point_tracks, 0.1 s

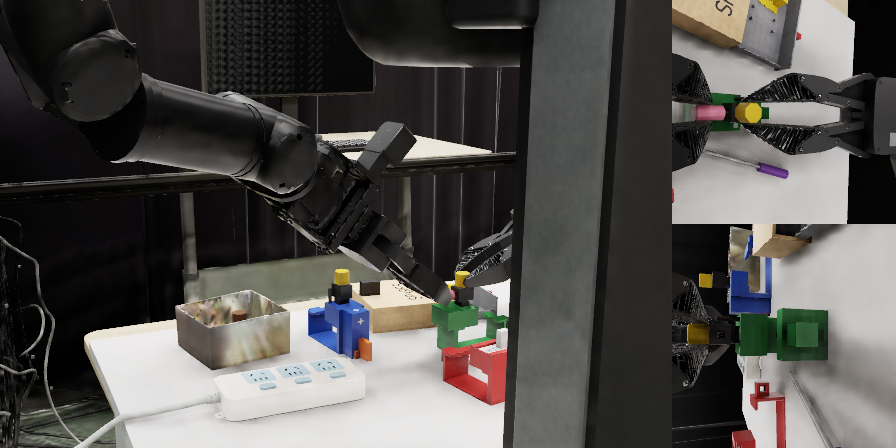R 170 70 1091, -82 48 -33, 46 20 -86, 18. L 133 94 1076, 68 55 48, 46 19 -87, 12. Camera 400, 0 -98 -21
0: (534.1, 233.4, 1.131)
1: (457.8, 274.0, 1.108)
2: (475.1, 281.3, 1.075)
10: (378.1, 246.8, 1.018)
11: (446.7, 300.0, 1.062)
12: (432.3, 293.4, 1.090)

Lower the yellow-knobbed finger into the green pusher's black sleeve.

0: (532.5, 234.0, 1.128)
1: (459.8, 276.3, 1.097)
2: (469.0, 280.2, 1.080)
10: (383.5, 243.9, 1.018)
11: (449.2, 295.5, 1.068)
12: (440.3, 291.5, 1.085)
